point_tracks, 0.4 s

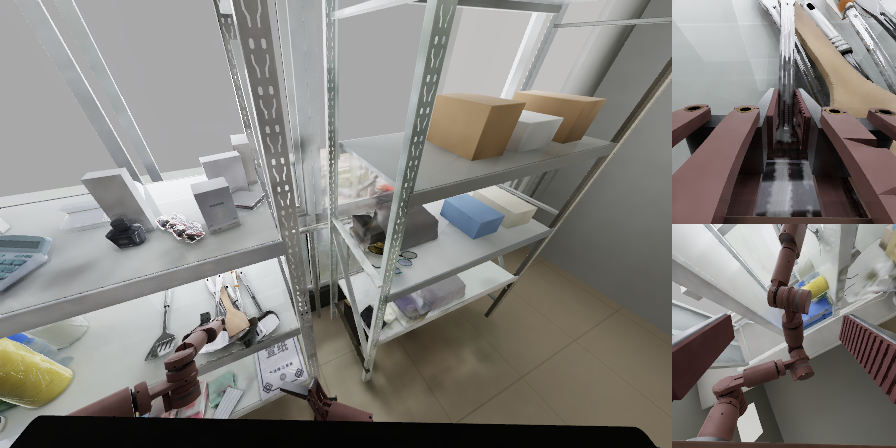R -118 375 471, -96 -15 25, -13 99 10, 81. L -438 355 832, -25 14 96, 94 -21 27, 14. Base. Camera 811, 0 -79 -61
0: (334.3, 426.4, 0.441)
1: (281.6, 382.6, 0.465)
2: (276.5, 426.8, 0.476)
10: (206.8, 331.0, 0.717)
11: (221.5, 319.4, 0.837)
12: (211.6, 322.4, 0.828)
base: (0.000, 0.000, 0.000)

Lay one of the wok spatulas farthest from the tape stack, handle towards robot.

10: (202.8, 327.3, 0.703)
11: (216.2, 316.6, 0.821)
12: (210.2, 318.4, 0.815)
